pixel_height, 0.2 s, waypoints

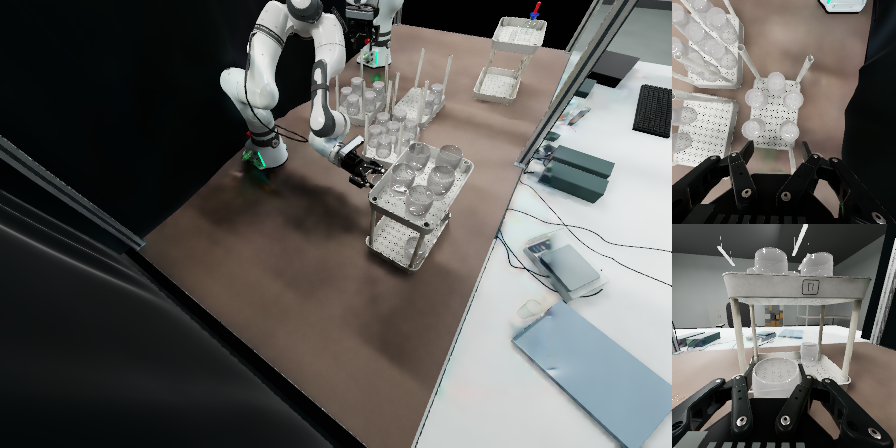R 112 732 690, 73 12 -68, -68 0 -73, 68. L 85 583 1434, -11 99 -11, -91 -5 42, 79. Camera 861, -6 82 57, 100 7 0

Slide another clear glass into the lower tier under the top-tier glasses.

R381183127499499499460 L358054249511508488501
